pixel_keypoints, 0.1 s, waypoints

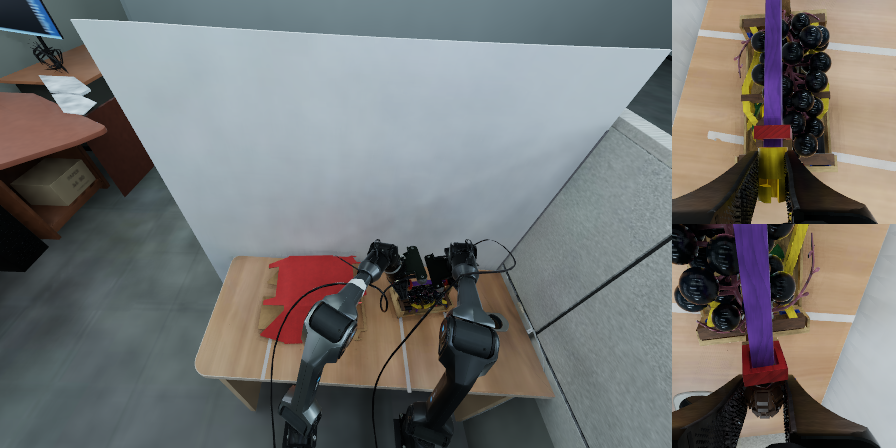R 389 187 915, 22 49 84, -9 -85 52, 24. L 221 196 894, 42 53 74, 12 77 -62, 18. Camera 924, 3 -69 -72

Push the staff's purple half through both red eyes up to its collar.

R618564497613588504611580490 L557568499567594506566585494
